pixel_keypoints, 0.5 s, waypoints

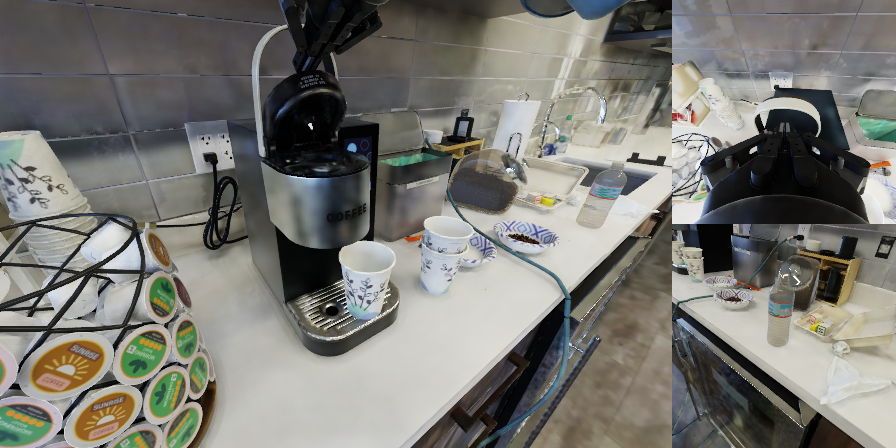R -36 -200 327, -50 24 83, 78 -29 56, 1. Camera 397, 0 -88 -47

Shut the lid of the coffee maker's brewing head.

R563154422479275448491275442
